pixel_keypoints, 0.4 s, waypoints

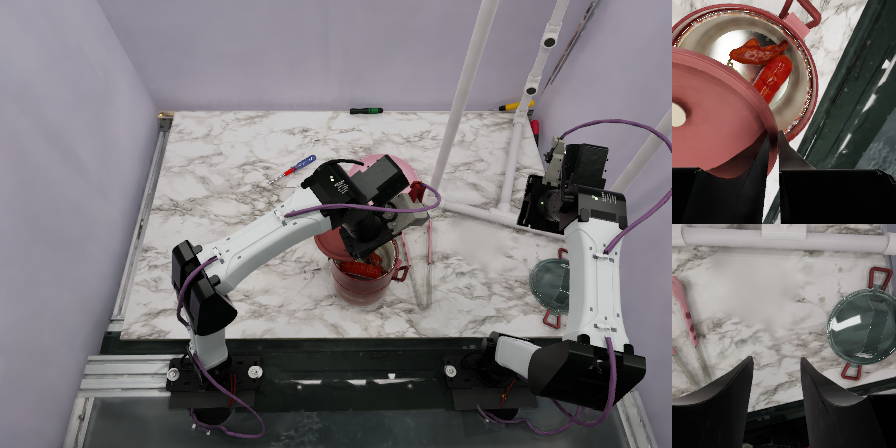R 405 -6 870, 12 -6 99, 97 21 -11, 39. L 57 58 832, 37 38 85, 34 79 -51, 7. Camera 972, 1 -49 -87

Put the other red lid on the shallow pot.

R715501500681492500707500500 L518524495538564499535551494
